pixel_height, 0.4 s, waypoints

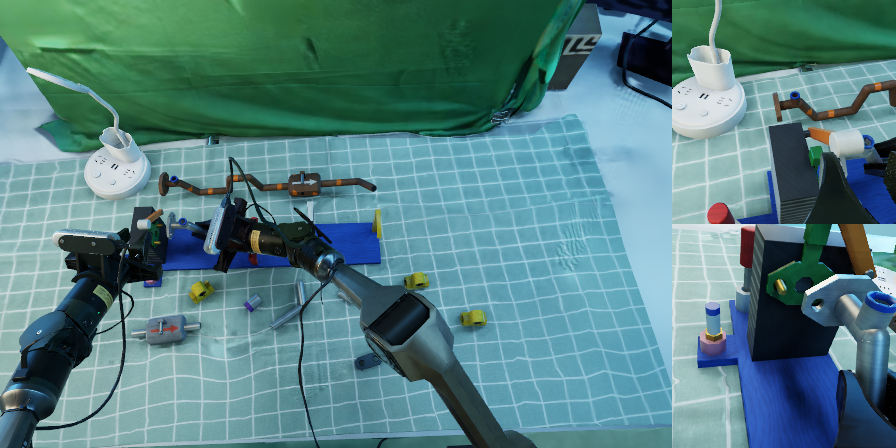R -251 832 382, -91 32 27, 22 -17 96, 15. L -324 716 315, 11 47 88, 99 0 -13, 31. Camera 902, 1 90 43, 100 -2 0

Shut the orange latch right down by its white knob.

R195236068498496502485 L135238186500500500501
